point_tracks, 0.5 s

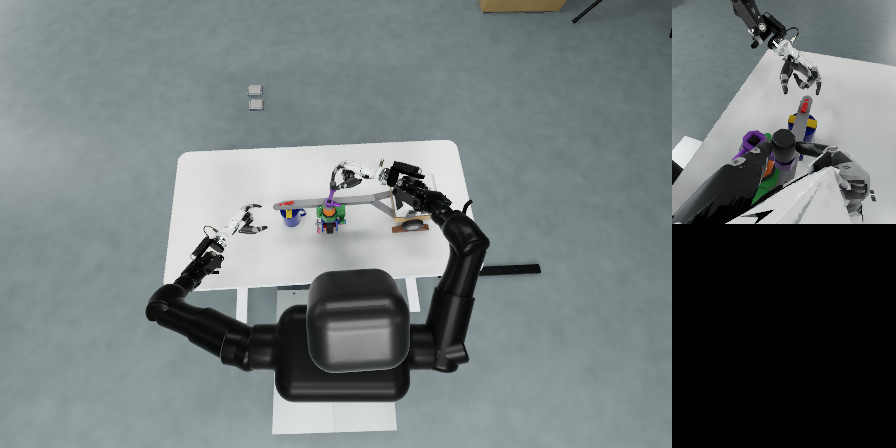R -8 -126 1044, -82 45 35, -35 -88 32, 21, tips -17 121 198, -18 161 214, -29 117 165, -49 121 160, -70 124 156. L -268 -25 1190, 92 -17 35, -29 -90 33, 75, tips 17 84 205, 18 186 205, 30 114 158, 51 119 153, 72 125 149. Camera 1207, 1 -35 -94
0: (365.6, 165.2, 1.002)
1: (335.9, 189.9, 1.038)
2: (331.4, 179.1, 1.051)
3: (-0.017, 0.121, 0.198)
4: (-0.018, 0.161, 0.214)
5: (-0.029, 0.117, 0.165)
6: (-0.049, 0.121, 0.160)
7: (-0.070, 0.124, 0.156)
10: (228.4, 222.6, 1.148)
11: (259.8, 205.7, 1.206)
12: (265.4, 229.0, 1.175)
13: (0.017, 0.084, 0.205)
14: (0.018, 0.186, 0.205)
15: (0.030, 0.114, 0.158)
16: (0.051, 0.119, 0.153)
17: (0.072, 0.125, 0.149)

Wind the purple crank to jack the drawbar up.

0: (349.8, 170.8, 0.996)
1: (319.4, 192.8, 1.035)
2: (317.3, 187.4, 1.041)
10: (228.4, 222.6, 1.148)
11: (259.7, 205.2, 1.207)
12: (265.5, 229.5, 1.174)
14: (0.018, 0.185, 0.205)
15: (0.030, 0.114, 0.157)
